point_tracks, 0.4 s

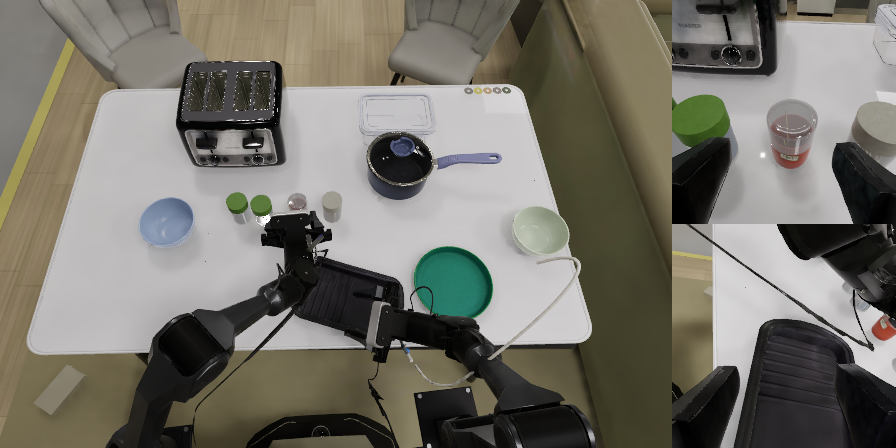R 40 182 870, -82 -7 57, 19 -97 16, 63. L -96 -14 998, -11 -59 80, 99 -7 8, 65. Camera 975, 1 -45 -89
0: (409.9, 325.7, 0.801)
1: (352.0, 334.2, 0.863)
2: (359.6, 293.4, 0.876)
10: (296.5, 251.0, 0.901)
11: (313.0, 216.9, 1.001)
12: (276.3, 219.5, 0.994)

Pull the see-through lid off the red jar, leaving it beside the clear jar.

0: (412.8, 330.3, 0.810)
1: (355.4, 342.2, 0.869)
2: (362.8, 301.1, 0.891)
10: (298.5, 248.6, 0.890)
11: (318.3, 214.2, 0.987)
12: (280.7, 215.1, 0.984)
